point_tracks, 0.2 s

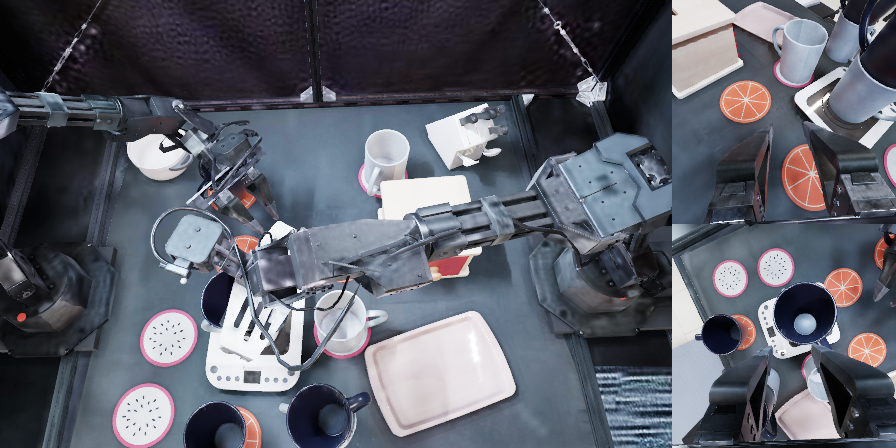R -113 101 609, -43 32 85, 34 -81 47, 37. L -117 -5 816, 65 74 20, -60 65 -47, 28. Camera 839, -2 -45 -89
0: (276.3, 285.4, 0.507)
1: (235.0, 326.6, 0.595)
2: (254.8, 285.4, 0.622)
10: (216.0, 166.1, 0.792)
11: (256.2, 230.3, 0.805)
12: (275.4, 211.6, 0.827)

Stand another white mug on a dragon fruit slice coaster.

0: (276.3, 277.6, 0.523)
1: (237.8, 318.0, 0.613)
2: (257.1, 277.4, 0.639)
10: (199.7, 178.0, 0.783)
11: (237.8, 244.5, 0.793)
12: (258.8, 225.9, 0.817)
